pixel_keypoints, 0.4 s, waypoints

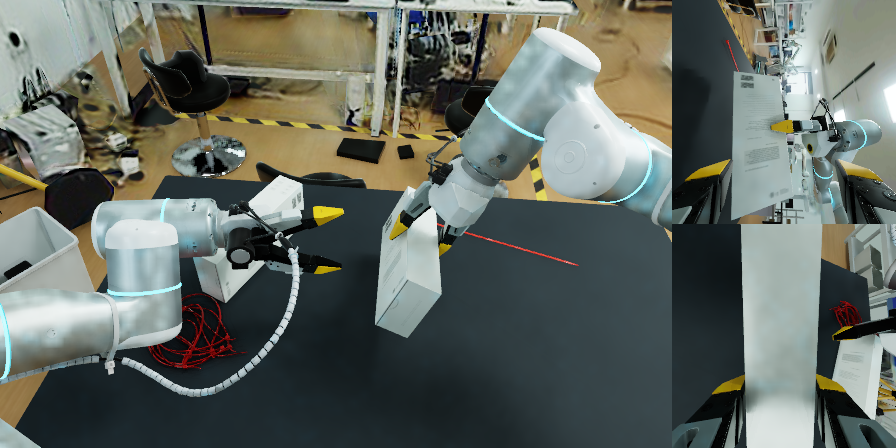R 139 37 907, -41 73 55, -91 -40 -14, 74. L 6 28 858, 100 -2 8, 3 -75 -66, 110. Camera 792, 0 -74 -67

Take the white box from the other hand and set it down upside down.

R642487500582547471568511451 L432527500505482502502564498
